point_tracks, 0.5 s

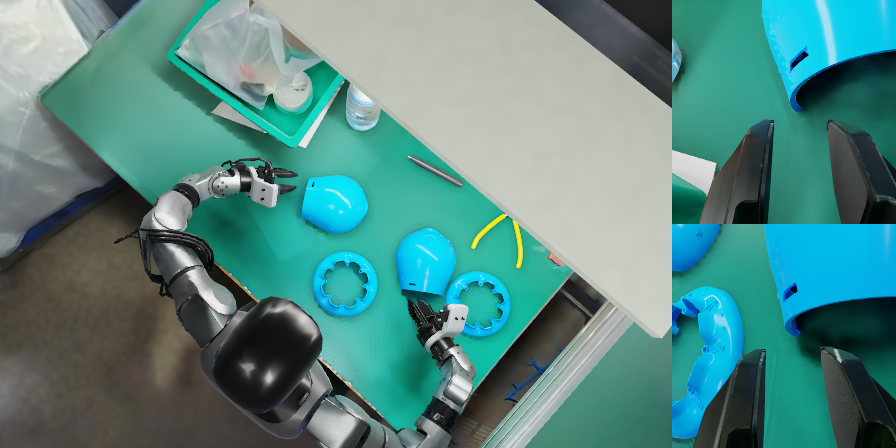R 172 172 1115, -39 -68 62, 77 14 63, 24. L -98 -95 1154, 86 -3 51, -20 90 39, 24. Camera 1171, 0 -14 -99
0: (444.3, 349.9, 1.040)
1: (408.7, 303.3, 1.101)
2: (422.2, 304.1, 1.129)
10: (241.4, 181.1, 1.093)
11: (290.8, 190.6, 1.163)
12: (294.0, 172.5, 1.146)

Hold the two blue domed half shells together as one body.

0: (435.5, 336.5, 1.061)
1: (401.1, 291.6, 1.122)
2: (414.3, 292.6, 1.149)
10: (255.9, 179.4, 1.111)
11: (303.6, 188.7, 1.182)
12: (306.9, 171.2, 1.165)
